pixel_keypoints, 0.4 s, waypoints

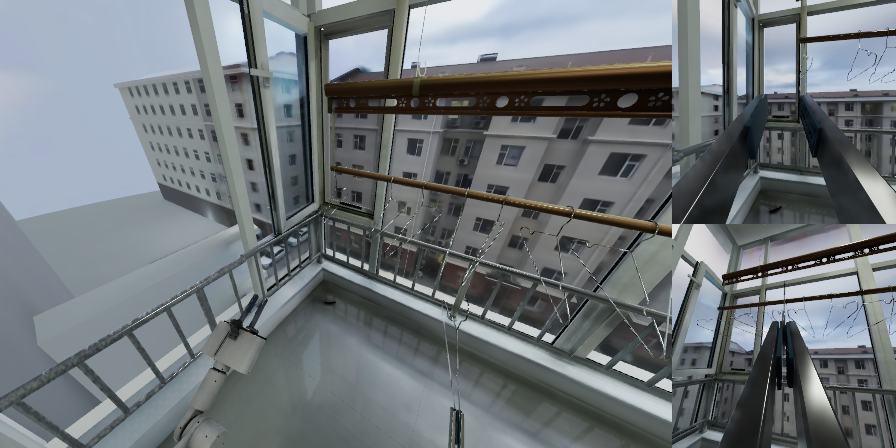R 246 394 434, 22 -92 33, 95 12 -28, 2. L -248 248 690, 34 -76 56, 93 18 -33, 28. Base. Camera 470, 0 -88 -47

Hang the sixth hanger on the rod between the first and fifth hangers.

R618884500616787498624791502 L402673500431618498417610502 B510517506
